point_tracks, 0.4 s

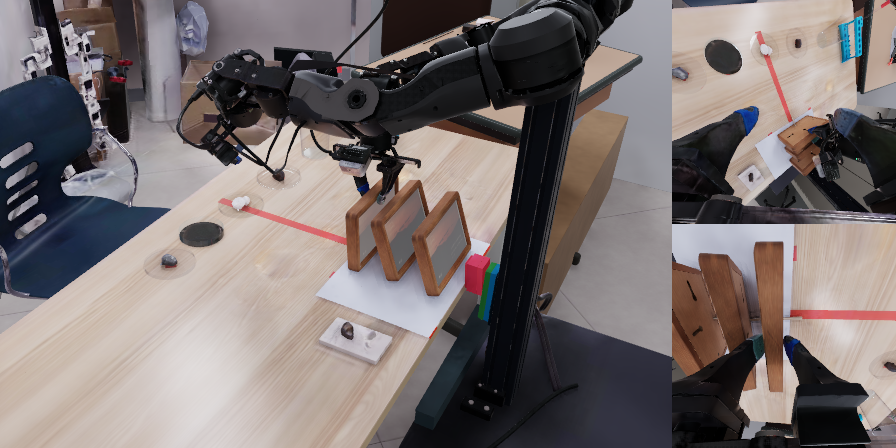R 67 -45 1303, -2 91 41, -87 -22 44, 22. L -131 -147 1223, 10 29 95, 68 -72 15, 94. Camera 794, 2 -83 -56
0: (376.1, 134.6, 1.253)
1: (384.0, 201.3, 1.293)
2: (363.1, 196.6, 1.312)
10: (242.4, 105.0, 1.109)
11: (281.9, 113.4, 1.231)
12: (234.4, 160.8, 1.214)

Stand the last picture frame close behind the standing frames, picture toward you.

0: (375.9, 134.9, 1.253)
1: (387.5, 202.5, 1.289)
2: (359.1, 196.1, 1.315)
10: (242.4, 105.0, 1.109)
11: (281.8, 113.5, 1.231)
12: (234.3, 160.8, 1.214)
